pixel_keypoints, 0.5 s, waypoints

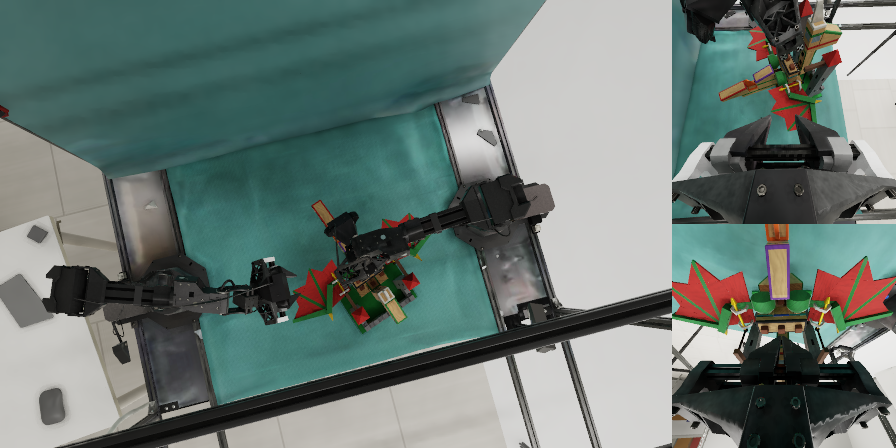R 81 121 1263, 14 33 93, 84 -54 6, 0. L -101 149 1213, 68 -8 73, 24 96 -12, 39. Camera 1495, 1 -12 -99

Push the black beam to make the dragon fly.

R528553517528575516535569516 L420605500462611499456572500
